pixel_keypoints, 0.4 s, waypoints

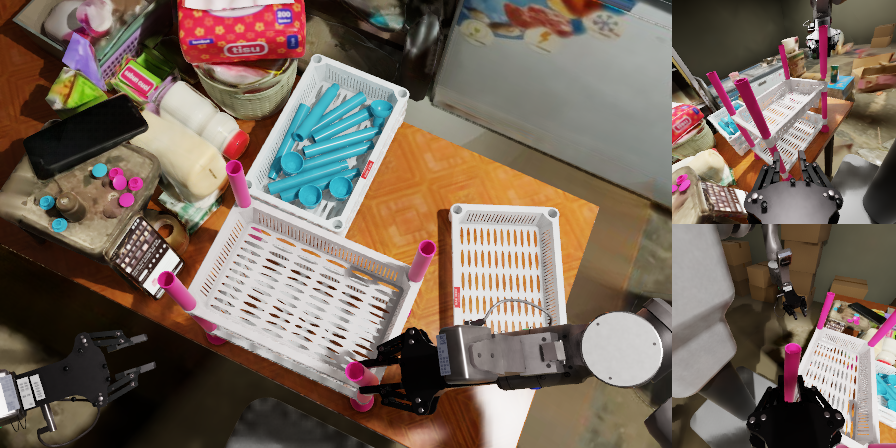R 38 168 702, -89 20 41, -6 -94 33, 19. L -238 159 783, 90 -26 36, 33 93 -14, 28. Camera 1018, 0 -34 -94

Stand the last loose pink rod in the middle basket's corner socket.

R638713512534745516533717507 L203745500312718500302668499
